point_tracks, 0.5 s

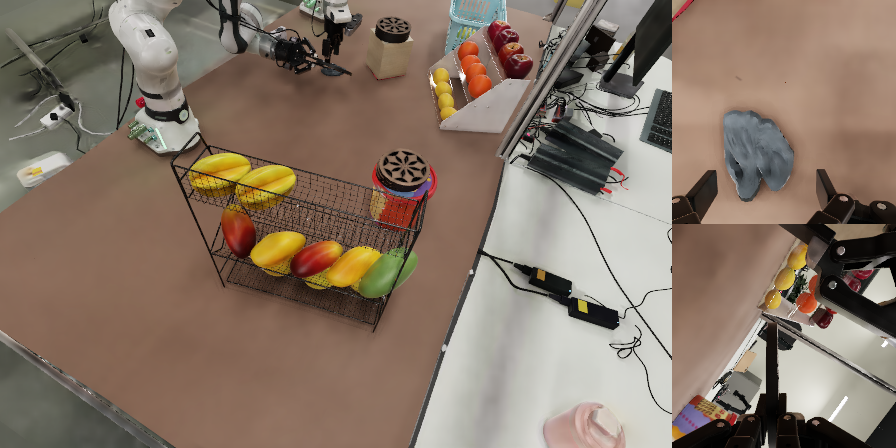R -58 -584 1309, 91 37 -18, 30 -89 -34, 10. L -17 -669 1467, -6 60 80, -40 72 -57, 86. Camera 871, 6 -58 -81
0: (290.4, 53.0, 1.331)
1: (318.7, 66.9, 1.314)
2: (321.0, 58.2, 1.304)
10: (333.6, 28.5, 1.371)
11: (326.5, 65.2, 1.437)
12: (337.1, 53.1, 1.497)

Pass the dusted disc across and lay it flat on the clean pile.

0: (290.6, 52.7, 1.331)
1: (318.9, 63.4, 1.303)
2: (321.2, 60.4, 1.314)
10: (336.9, 5.6, 1.302)
11: (331.0, 42.8, 1.380)
12: (338.5, 34.8, 1.419)
